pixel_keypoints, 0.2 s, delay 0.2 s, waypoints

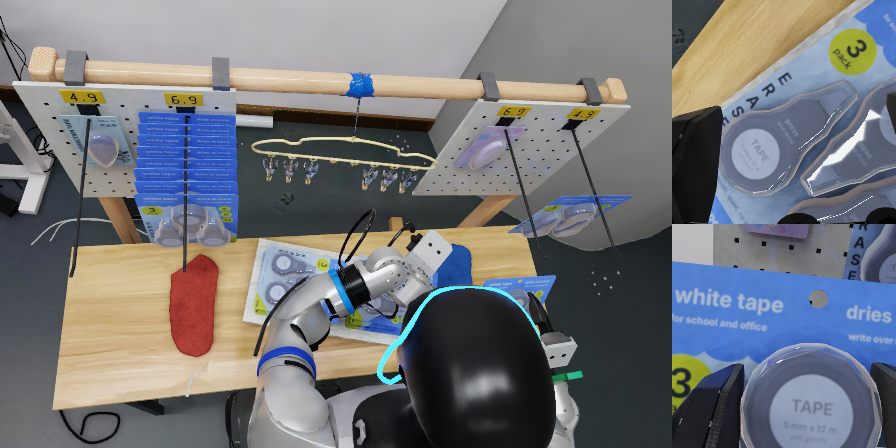R 297 127 798, -16 -93 33, 98 -12 13, 46. L 124 80 877, 12 -10 99, 73 68 -2, 63. Camera 939, 19 -41 -89

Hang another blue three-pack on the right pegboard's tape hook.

R728732490703618460731614456 L592586506603602504575542507
